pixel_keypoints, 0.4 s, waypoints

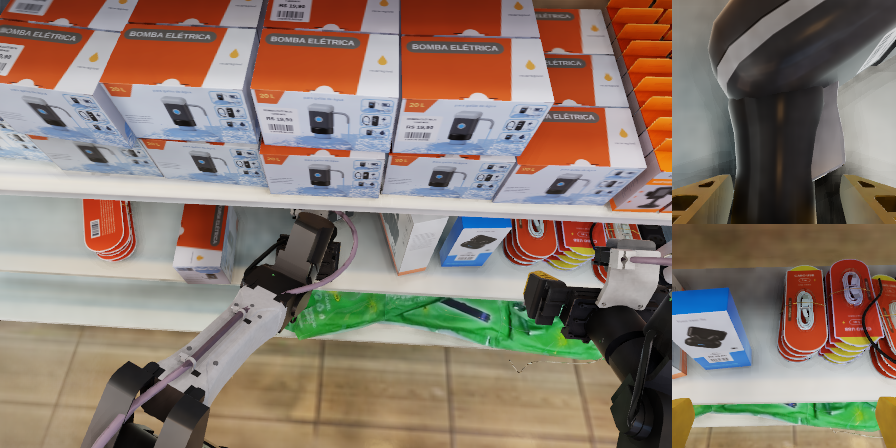R 327 77 576, 6 -45 89, 100 6 -4, 94. L -45 42 816, 10 -25 96, 99 13 -7, 54. Camera 756, 0 -47 -88

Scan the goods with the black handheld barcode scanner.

R789678500 L464563500492535500458528500
